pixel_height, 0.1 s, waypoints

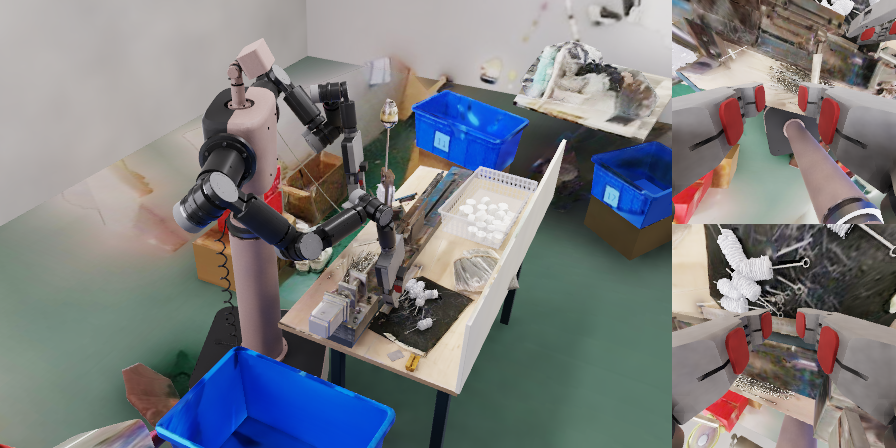R 197 1305 1477, 15 95 26, -40 30 -87, 42. L 83 1136 1767, 13 98 -16, -25 -13 -96, 55. Camera 1346, 0 56 83, 100 0 0

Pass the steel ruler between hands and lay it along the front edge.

R395298040500500500499 L359207209499499500498
